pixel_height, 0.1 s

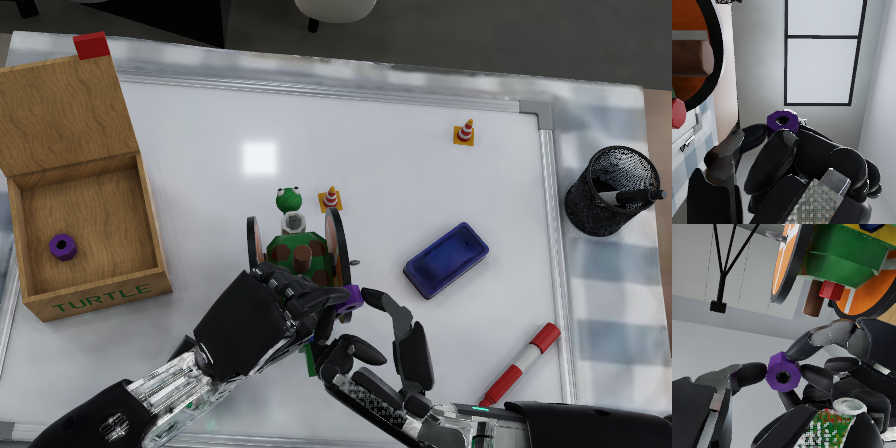R 65 667 203, -31 0 95, -92 26 -30, 27, tips 16 21 147, -1 70 141, -6 41 89, -15 37 86, -37 37 81. L 60 664 203, 100 -1 6, -1 -100 1, 25, tips 41 21 135, 55 70 123, 45 47 85, 53 47 79, 68 35 63. Camera 881, 7 92 39, 100 -8 0

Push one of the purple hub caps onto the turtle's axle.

R348301215500500500473 L343300218500500500517t500500500i500500500
